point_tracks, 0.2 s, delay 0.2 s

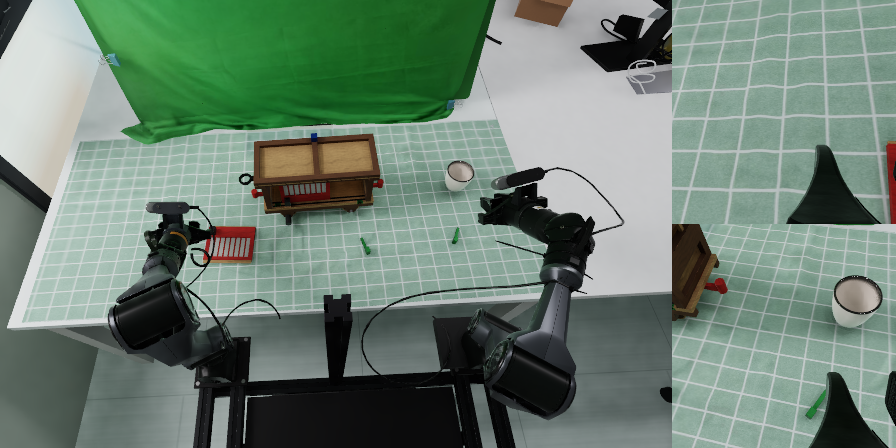R 341 -50 840, -22 -31 93, 96 -25 14, 27. L -385 3 970, -21 -29 93, 98 -2 22, 38. Camera 951, 1 -48 -88
0: (529.7, 216.9, 0.729)
1: (482.5, 203.6, 0.837)
2: (501.7, 198.4, 0.843)
10: (175.0, 241.4, 0.859)
11: (195.7, 225.2, 0.977)
12: (171.2, 225.6, 0.964)

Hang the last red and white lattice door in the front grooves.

0: (529.6, 217.0, 0.729)
1: (482.3, 203.8, 0.837)
2: (501.7, 198.5, 0.844)
10: (186.0, 246.4, 0.869)
11: (215.5, 234.4, 0.987)
12: (192.0, 234.0, 0.986)
